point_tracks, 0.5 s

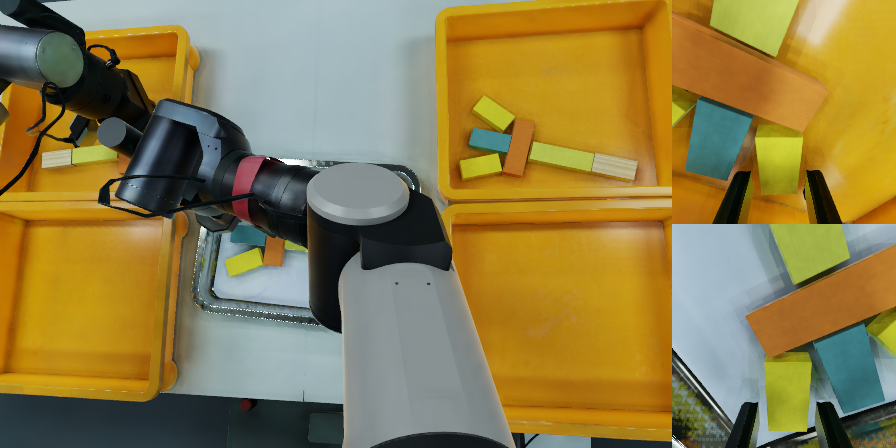R -151 -33 744, 15 17 97, -51 86 -7, 37. L -322 -188 799, 27 9 96, -47 -85 22, 35. Camera 720, -15 -17 -97
0: (214.3, 185.8, 0.627)
1: (253.4, 189.3, 0.746)
2: (235.4, 218.6, 0.742)
10: (102.0, 92.5, 0.684)
11: (148.1, 105.2, 0.805)
12: (160.1, 130.2, 0.793)

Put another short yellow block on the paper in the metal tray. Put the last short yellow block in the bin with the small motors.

0: (211.4, 183.9, 0.606)
1: (251.8, 188.2, 0.725)
2: (234.1, 217.9, 0.721)
10: (96.3, 89.4, 0.672)
11: (143.9, 103.0, 0.793)
12: (156.0, 128.1, 0.781)
